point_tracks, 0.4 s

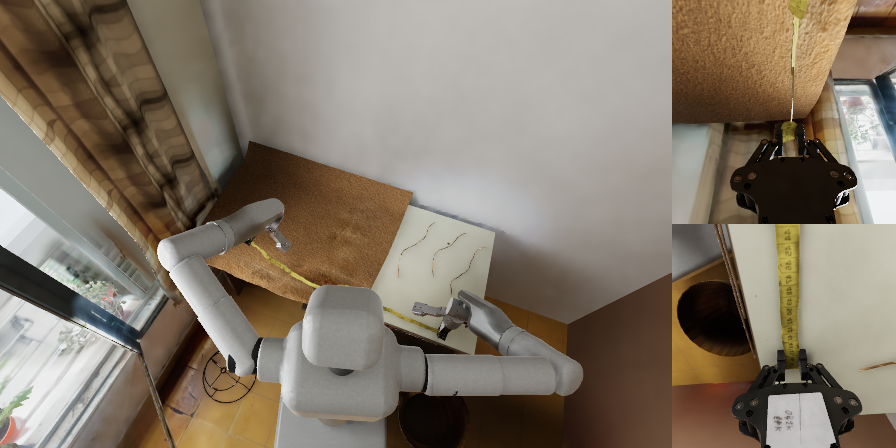R 393 406 1362, -3 52 86, 40 -78 48, 15. L -328 55 1356, -44 32 84, -36 79 -50, 15. Camera 1366, 3 -52 -85
0: (449.9, 322.7, 1.259)
1: (439.1, 336.0, 1.354)
2: (441.6, 327.4, 1.371)
10: (256.8, 228.5, 1.256)
11: (246.3, 242.4, 1.348)
12: (250.8, 234.9, 1.365)

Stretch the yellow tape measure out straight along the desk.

0: (455.9, 324.6, 1.257)
1: (445.0, 337.5, 1.352)
2: (447.0, 330.0, 1.367)
10: (248.2, 229.9, 1.283)
11: (239.4, 243.7, 1.376)
12: (243.3, 237.1, 1.392)
